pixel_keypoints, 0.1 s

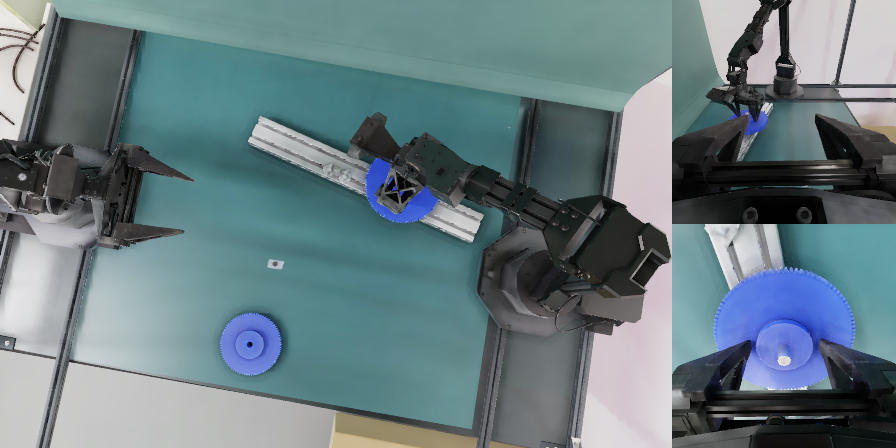R 133 -82 1065, 0 11 99, 57 -82 9, 74. L -241 -30 816, 99 17 1, -16 98 -12, 73. Camera 1115, 0 -11 -99

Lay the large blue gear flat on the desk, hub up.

R576420506559455507574421503 L264450500336515500348426500
